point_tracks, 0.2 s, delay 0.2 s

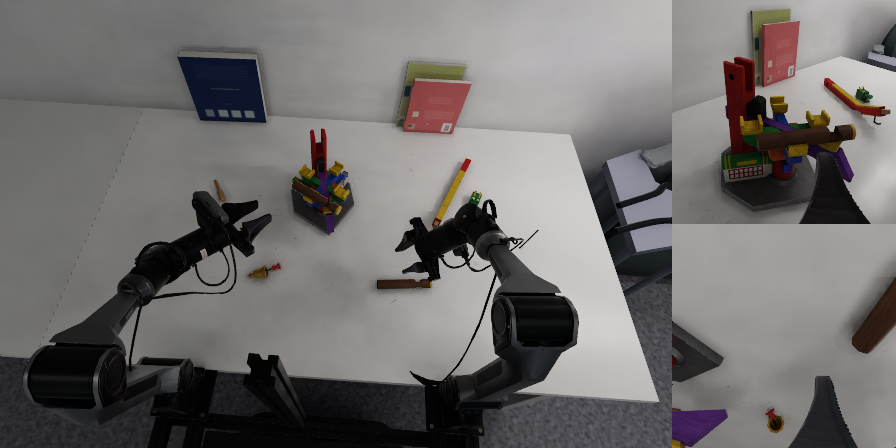R 163 82 936, -49 39 78, 24 92 -31, 48. L -161 -23 833, 74 -45 49, 66 63 -40, 40. Camera 948, 2 -51 -86
0: (440.5, 240.8, 0.842)
1: (400.9, 245.4, 0.946)
2: (409.4, 272.7, 0.926)
10: (207.6, 240.0, 0.774)
11: (267.6, 221.9, 0.821)
12: (251.0, 204.0, 0.845)

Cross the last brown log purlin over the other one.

0: (436.7, 254.2, 0.860)
1: (399.3, 261.0, 0.964)
2: (402.9, 287.5, 0.930)
10: (207.6, 239.9, 0.774)
11: (267.7, 221.9, 0.821)
12: (250.8, 203.8, 0.845)
